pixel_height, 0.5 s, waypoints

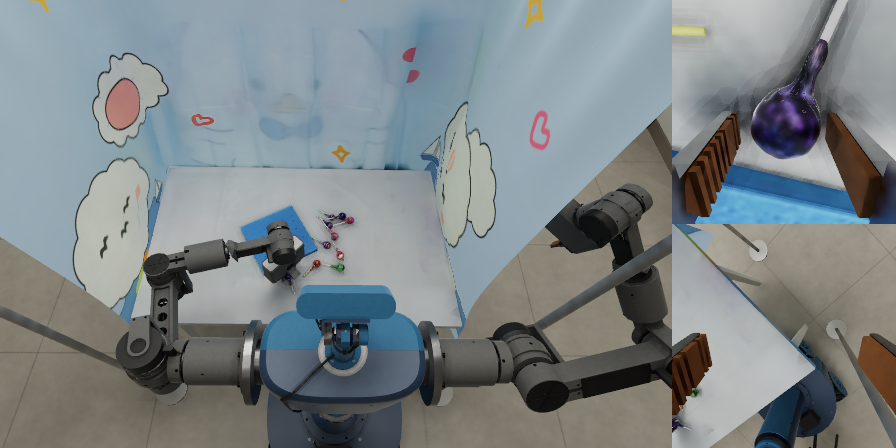R 520 847 475, -1 95 30, 71 22 -67, 68. L -137 1209 518, -1 100 0, -68 -1 -73, 40. Camera 1229, 2 86 50, 100 -2 0

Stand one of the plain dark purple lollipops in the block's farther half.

R543233382 L286273021457498452501
